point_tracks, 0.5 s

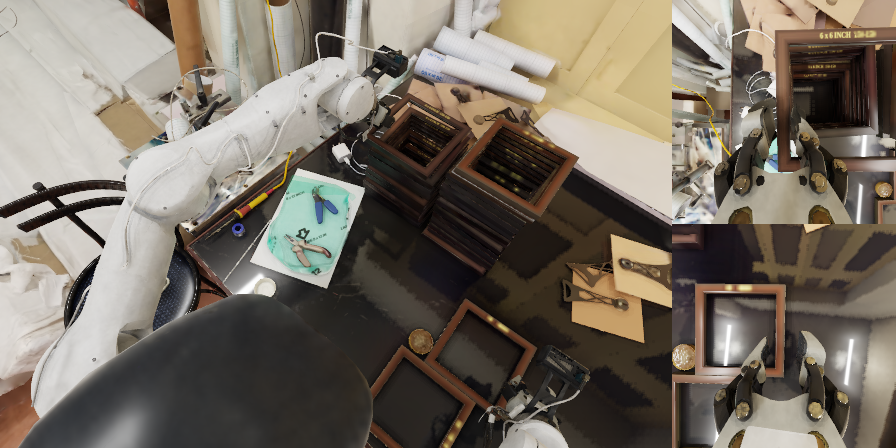R 368 315 698, 41 -10 91, 79 53 -30, 38. L 111 -244 840, 44 -7 89, 75 57 -33, 19. Camera 836, 0 -49 -87
0: (532.7, 425.5, 0.590)
1: (513.6, 377.9, 0.707)
2: (542.4, 398.3, 0.690)
10: (364.7, 107.2, 0.733)
11: (390.7, 122.5, 0.834)
12: (377.4, 114.6, 0.847)

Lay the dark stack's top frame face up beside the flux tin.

0: (632.5, 457.2, 0.498)
1: (586.7, 392.8, 0.615)
2: (624.3, 413.8, 0.600)
10: (308.3, 119.3, 0.716)
11: (346.1, 141.3, 0.806)
12: (342.2, 135.1, 0.815)
